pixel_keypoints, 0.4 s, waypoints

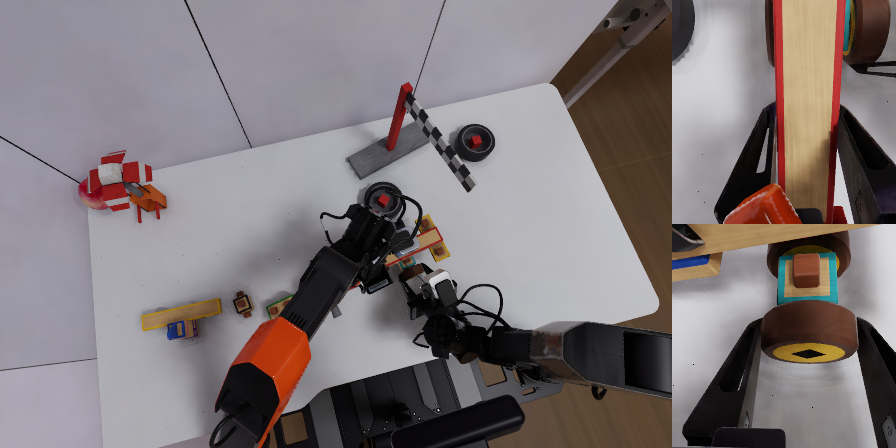R 162 104 782, -39 -61 68, 90 -40 16, 51. L 92 74 744, 43 6 90, 41 88 -25, 31. Camera 823, 0 -28 -96

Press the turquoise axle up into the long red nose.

R605629518560572518582557515 L523558500548561505543548495
